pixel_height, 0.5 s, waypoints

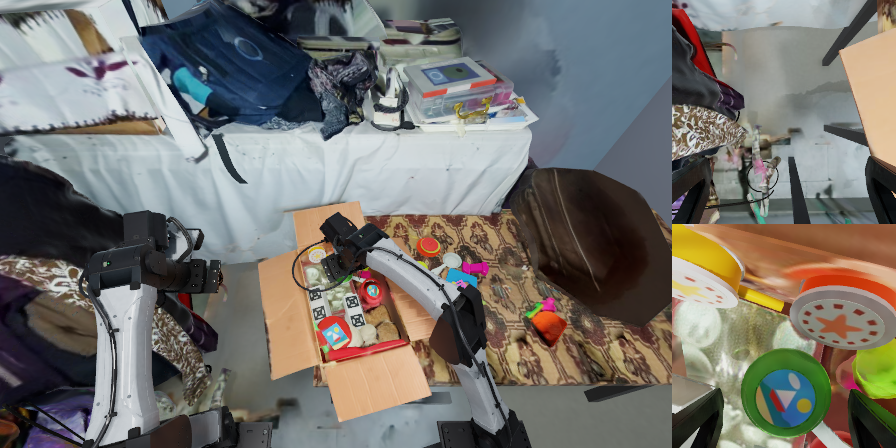R 14 744 466, -16 93 33, 90 0 43, 78. L -314 588 341, 0 89 45, 100 0 0, 98. Camera 882, 0 76 65, 100 0 0

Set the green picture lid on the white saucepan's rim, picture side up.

R354260225506500505499 L197279294
